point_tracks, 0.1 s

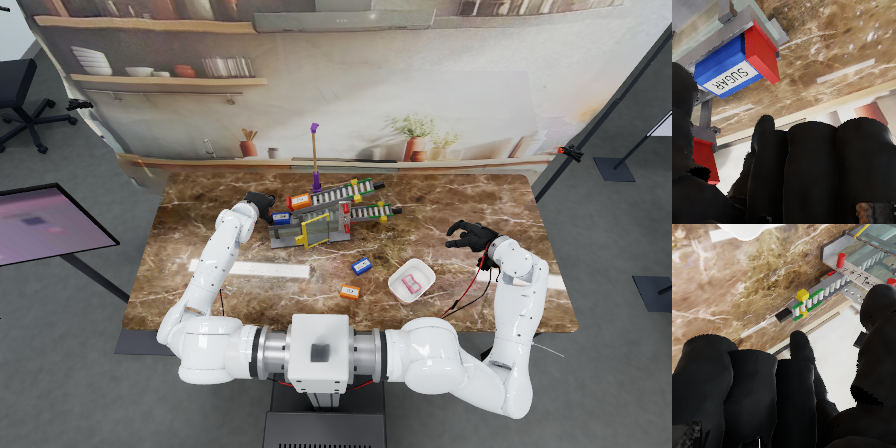R 362 57 1137, -93 5 36, -30 46 -83, 50, tips -7 -109 213, 5 -178 200, -24 -127 100, -12 -128 91, 9 -120 81. L -247 -34 1297, 27 47 84, -15 -84 51, 56, tips -42 107 206, -26 176 202, -28 125 101, -16 123 93, 2 118 87. Camera 1264, 0 -53 -85
0: (492.7, 240.9, 1.093)
1: (451.6, 236.6, 1.166)
2: (450.7, 247.8, 1.108)
3: (-0.007, -0.109, 0.213)
4: (0.005, -0.178, 0.200)
5: (-0.024, -0.127, 0.100)
6: (-0.012, -0.128, 0.091)
7: (0.009, -0.120, 0.081)
10: (251.6, 196.8, 1.196)
11: (266.8, 205.7, 1.317)
12: (267.8, 223.4, 1.278)
13: (-0.042, 0.107, 0.206)
14: (-0.026, 0.176, 0.202)
15: (-0.028, 0.125, 0.101)
16: (-0.016, 0.123, 0.093)
17: (0.002, 0.118, 0.087)

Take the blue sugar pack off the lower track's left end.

0: (492.7, 240.9, 1.093)
1: (451.6, 236.7, 1.166)
2: (450.7, 247.7, 1.108)
3: (-0.007, -0.108, 0.213)
4: (0.006, -0.177, 0.199)
10: (255.3, 195.6, 1.211)
11: (268.7, 205.2, 1.332)
12: (269.6, 222.4, 1.293)
17: (0.002, 0.118, 0.086)
